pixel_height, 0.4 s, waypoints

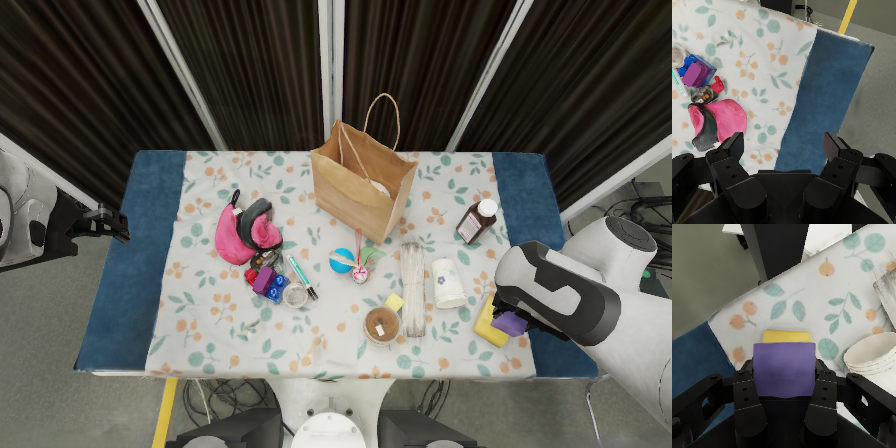R 356 791 110, -13 97 -22, -86 0 51, 46. L -417 572 208, 0 100 0, -97 0 -26, 80. Camera 882, -2 92 39, 100 2 0

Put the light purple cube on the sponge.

R511318087499499499460 L098243310499500501500
